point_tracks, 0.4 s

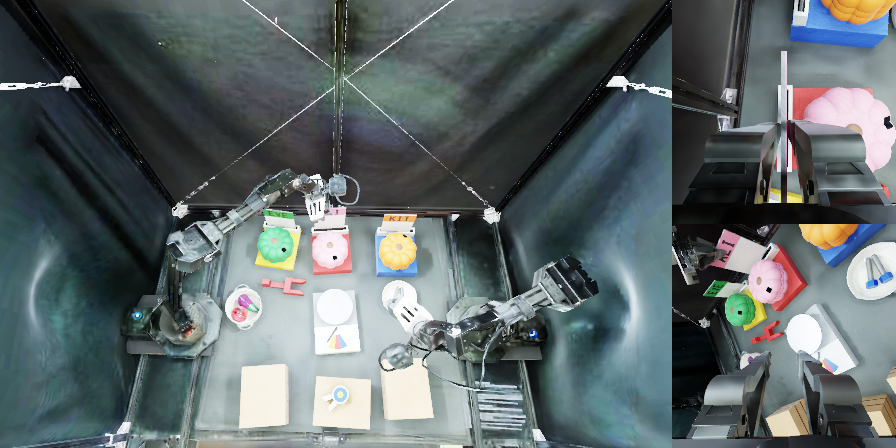R 143 206 919, -45 -10 89, 64 66 39, 23. L -23 -43 1188, 48 35 80, 9 89 -44, 4. Camera 1244, 1 -44 -90
0: (424.9, 322.4, 0.812)
1: (388.1, 301.2, 0.911)
2: (398.1, 311.1, 0.928)
10: (309.0, 195.4, 1.092)
11: (329.2, 214.0, 1.183)
12: (328.7, 207.6, 1.194)

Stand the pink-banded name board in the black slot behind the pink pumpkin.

0: (423.3, 322.5, 0.812)
1: (386.6, 300.9, 0.910)
2: (396.7, 310.8, 0.927)
10: (309.5, 196.3, 1.093)
11: (329.7, 214.5, 1.185)
12: (329.3, 209.1, 1.194)
